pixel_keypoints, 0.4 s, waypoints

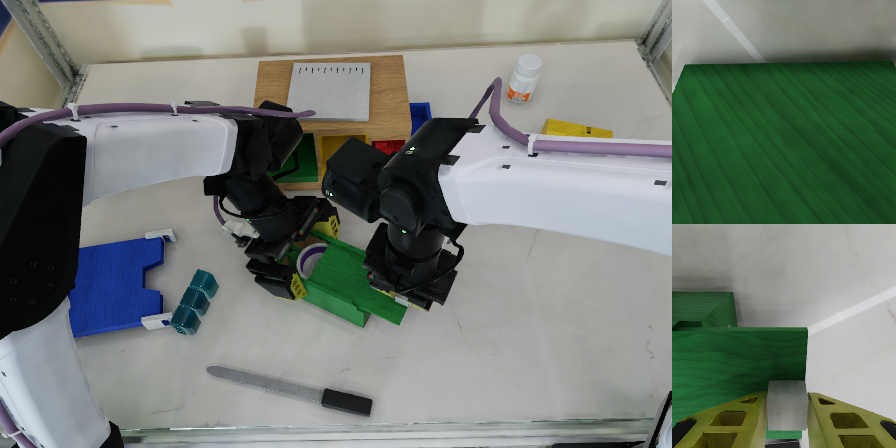R 86 90 589, 4 55 83, 89 36 -28, 18. L -28 58 654, 49 65 58, 46 -76 46, 79. Camera 619, -5 -54 -84

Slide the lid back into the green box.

R554523511542591506557601515 L431476500489538486470587515
